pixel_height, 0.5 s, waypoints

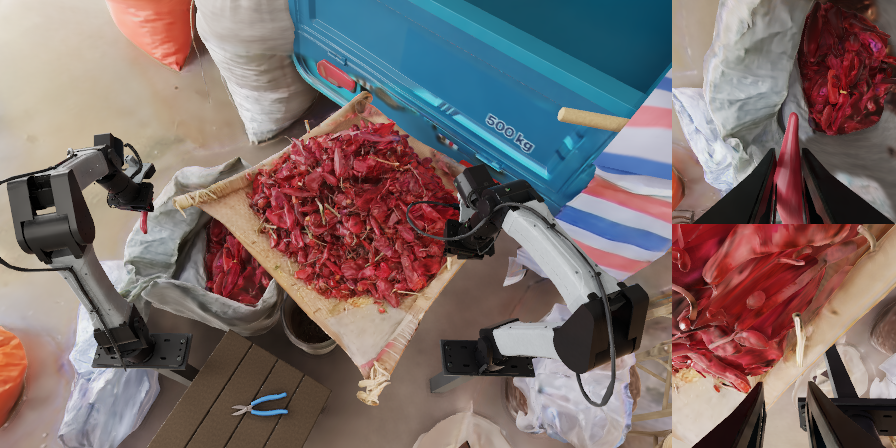R 287 802 389, -13 99 4, 98 14 -12, 31. L -493 923 574, 8 99 13, 100 -7 -7, 19. Camera 1428, 2 87 50, 100 -3 0

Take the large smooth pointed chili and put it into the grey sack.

R458256623495499496499 L160225428499497491498
